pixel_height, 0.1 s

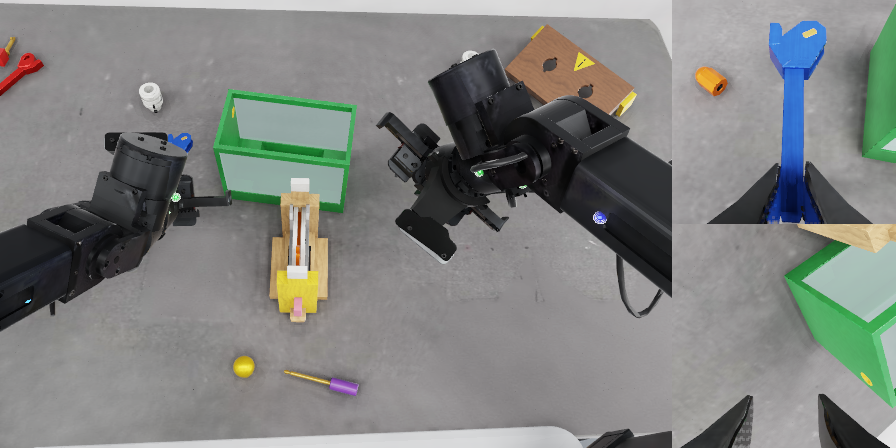R 118 538 339, -27 87 41, -75 -45 48, 28. L -177 620 365, -1 72 70, 100 -4 5, 10. Camera 704, 5 89 46, 100 -5 0

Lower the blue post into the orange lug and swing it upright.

R409190181485516542501 L169170148490497492490
